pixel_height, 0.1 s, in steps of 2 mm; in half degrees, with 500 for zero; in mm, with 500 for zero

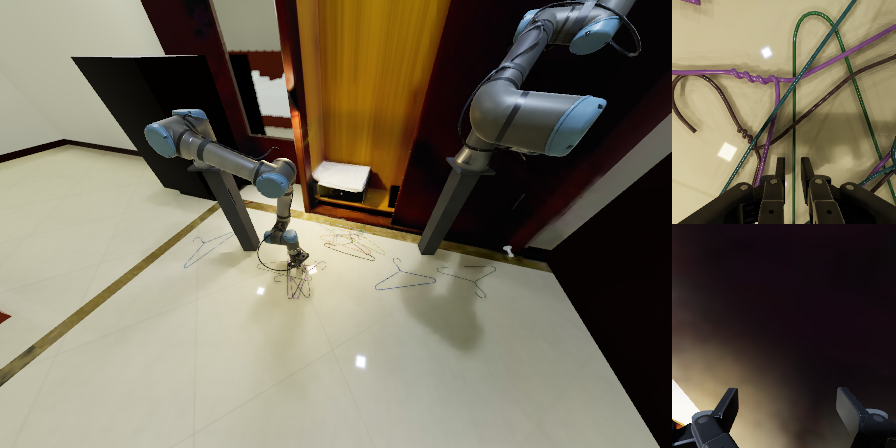R 729 11 1021, -12 49 87, 99 8 9, 87. L -253 1061 727, 0 100 0, -62 0 -79, 17. Camera 1075, 0 68 73, 100 0 0

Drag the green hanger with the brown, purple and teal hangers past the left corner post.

L298266007500500500501
